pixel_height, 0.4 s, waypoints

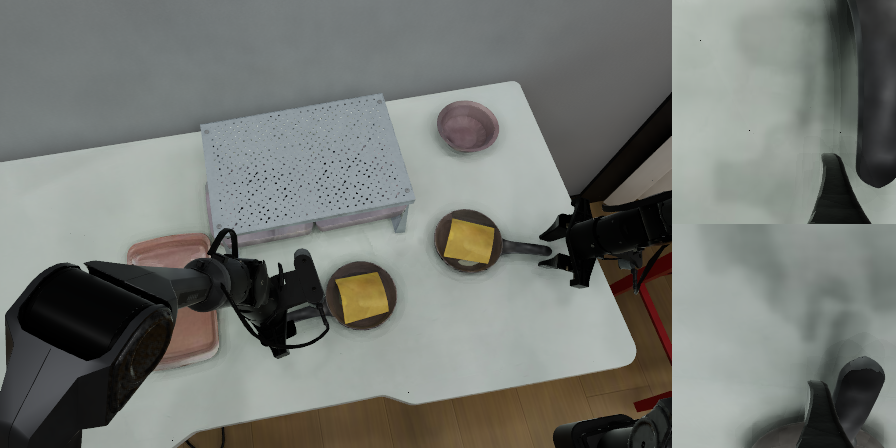R 361 814 327, -34 93 16, -16 11 -98, 42. L -86 814 209, 19 98 3, 33 -3 -94, 43. Camera 859, 0 91 42, 100 0 0

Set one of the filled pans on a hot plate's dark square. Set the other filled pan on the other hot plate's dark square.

R542251028502501498499 L288318030502500499500
